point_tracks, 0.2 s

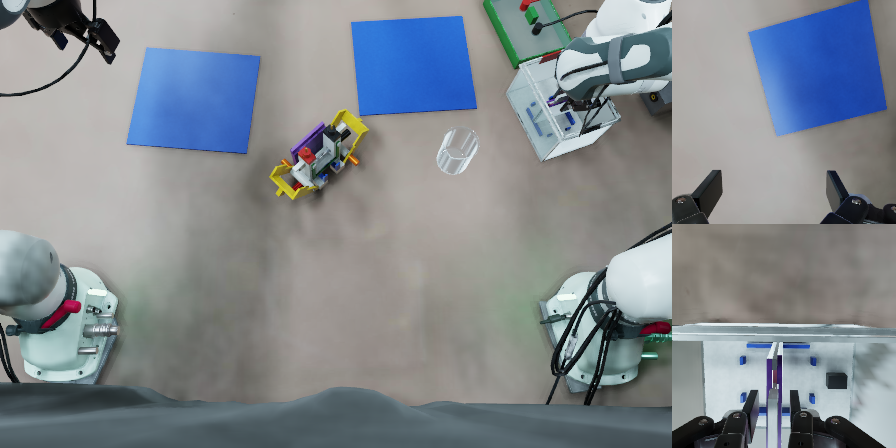R 488 -267 1198, 0 29 96, 36 90 -27, 29. L -435 -302 980, -1 29 96, 94 32 -9, 88. Camera 1146, 1 -29 -96
0: (587.6, 68.9, 1.083)
1: (558.1, 90.4, 1.204)
2: (568.7, 109.5, 1.191)
10: (56.0, 6.6, 0.865)
11: (116.2, 60.7, 0.975)
12: (60.7, 43.0, 0.984)

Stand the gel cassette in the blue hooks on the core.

0: (587.1, 69.9, 1.085)
1: (557.1, 91.2, 1.206)
2: (567.7, 110.5, 1.193)
10: (55.9, 6.7, 0.865)
11: (116.2, 60.9, 0.975)
12: (60.4, 43.0, 0.984)
